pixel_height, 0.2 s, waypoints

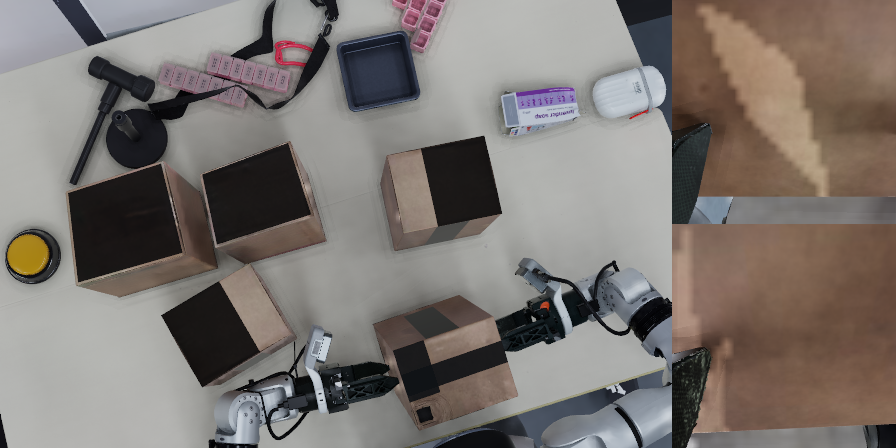R 221 1401 41, -93 4 -37, -4 98 21, 82. L 70 1402 -8, 97 6 22, 10 -97 -20, 82. Camera 1547, 0 99 15, 100 0 0

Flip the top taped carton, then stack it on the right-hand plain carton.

R489350143490496499500 L388385144490504494500
